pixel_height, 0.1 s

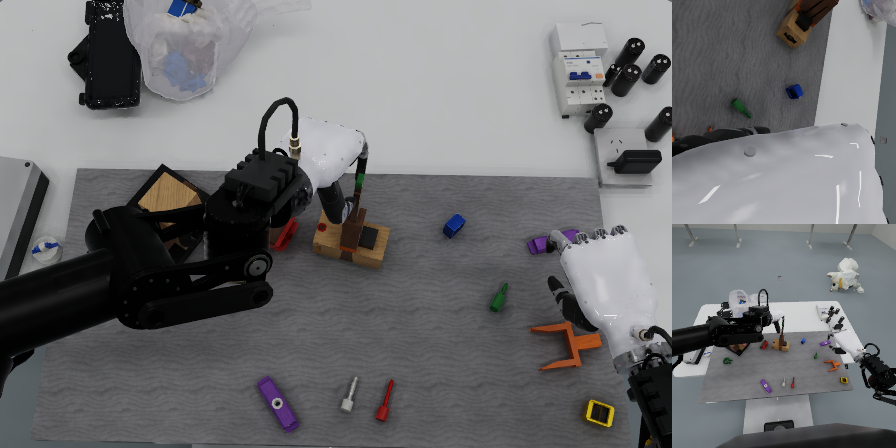R 258 781 248, -49 77 41, -16 -54 83, 29, tips -56 113 185, -63 167 204, -63 120 151, -83 124 141, -103 129 132. L 25 741 331, 50 86 -12, 29 -3 96, 19, tips 36 116 187, 39 173 198, 43 127 147, 64 131 139, 85 135 132. Camera 977, 0 93 36, 100 0 0

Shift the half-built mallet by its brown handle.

R551266196500500500503i500500500m500500500 L355192231499499497481t500500500i500500500m500500500
